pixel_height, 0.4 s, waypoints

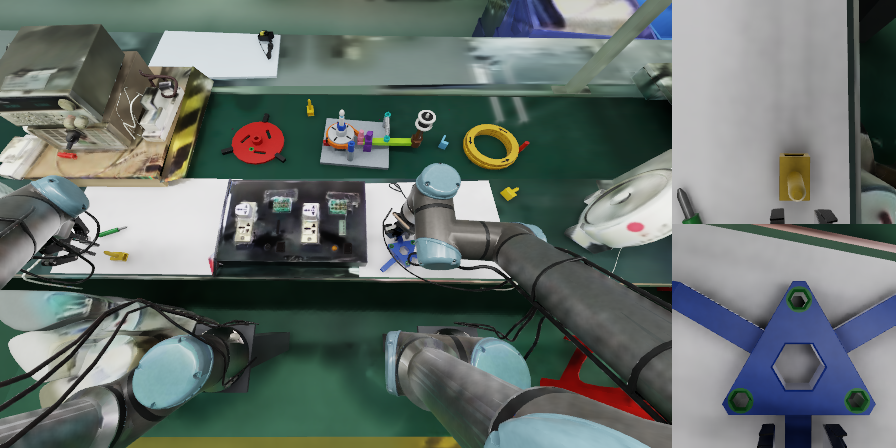R 197 718 256, 0 100 0, -98 0 -18, 30. L -668 658 197, 0 100 0, -3 0 -100, 20. Camera 753, 0 93 38, 100 0 0

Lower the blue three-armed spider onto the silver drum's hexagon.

R400237019500500500499 L090249094500500500501
